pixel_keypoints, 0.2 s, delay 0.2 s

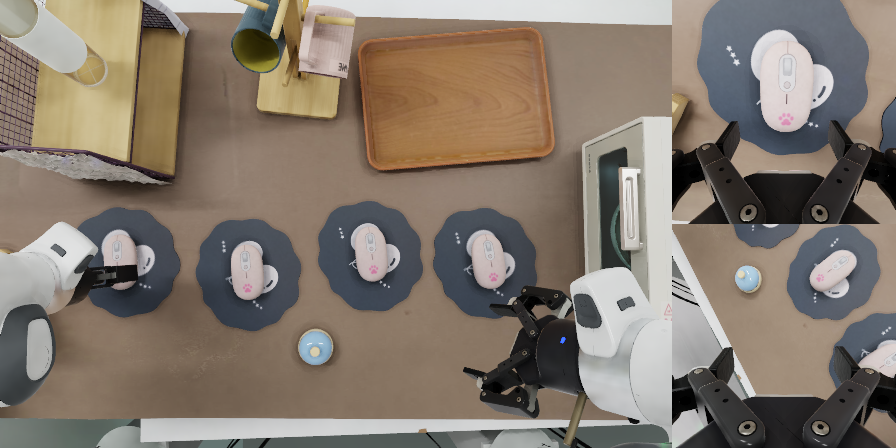R 189 151 563, -42 11 90, 49 -81 33, 88. L -410 95 779, 0 7 100, 99 -13 1, 88. Camera 851, 1 -7 -100

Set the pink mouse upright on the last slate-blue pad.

R726694500629727501658621499 L209664379291638399226651398
